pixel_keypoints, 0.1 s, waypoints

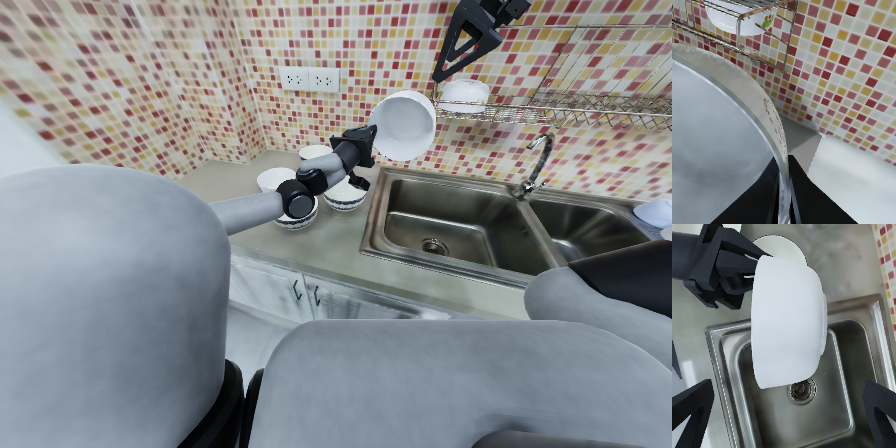R 179 -259 301, -32 34 89, 48 -75 46, 89. L 85 -220 441, 61 -72 33, -72 -34 60, 5. Base. Camera 438, 0 -70 -71

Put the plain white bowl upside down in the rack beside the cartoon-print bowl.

R708105499603280494617242503 L506407499533360494540359503 B500500500
